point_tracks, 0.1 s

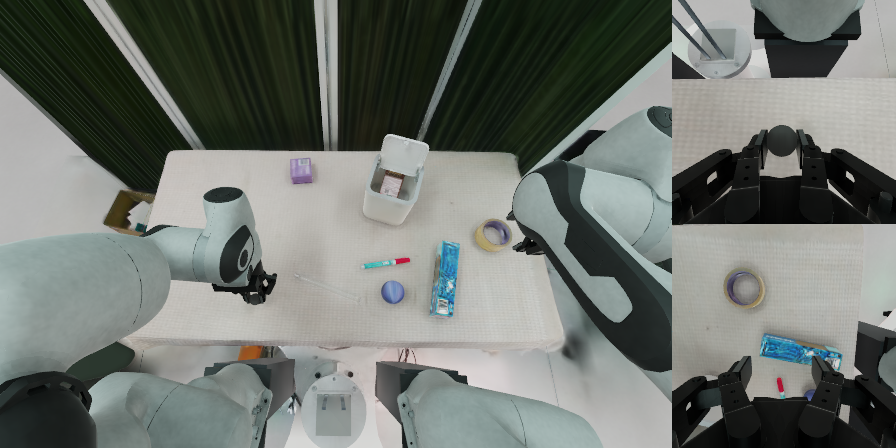R 382 16 638, -1 39 92, -3 92 -39, 60. L -209 187 779, 0 74 67, -100 -1 1, 27. Camera 873, 0 -39 -92
0: (555.4, 206.4, 0.527)
1: (513.2, 214.2, 0.653)
2: (521.0, 249.5, 0.622)
10: (245.6, 266.5, 0.698)
11: (245.6, 296.5, 0.779)
12: (264.0, 296.8, 0.778)

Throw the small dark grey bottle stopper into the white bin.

0: (555.5, 206.5, 0.527)
1: (513.3, 214.2, 0.653)
2: (521.1, 249.7, 0.622)
10: (241.9, 264.2, 0.675)
11: (247.5, 295.5, 0.755)
12: (255.7, 295.6, 0.755)
